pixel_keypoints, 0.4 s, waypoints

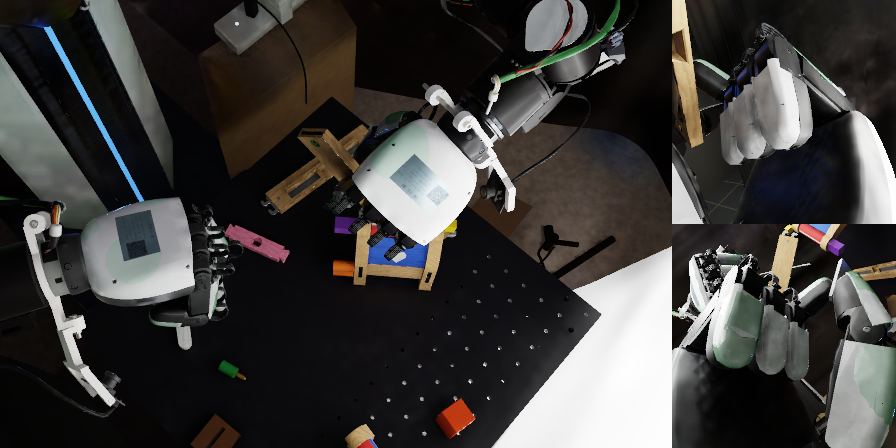R -129 56 695, 26 -6 96, -90 34 27, 1, tips 38 85 66, 39 58 70, 23 75 4, 40 72 -8, 55 70 -19. L 18 -52 726, -64 -20 74, -55 80 -26, 9, tips 19 -89 78, 18 -52 80, 14 -73 18, 31 -73 7, 48 -74 -3. Camera 913, 0 -41 -91

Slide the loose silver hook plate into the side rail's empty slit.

R332569468382523479368538475t500500500i500500500 L556522543464479522475456519t500499500i500500500m500500500
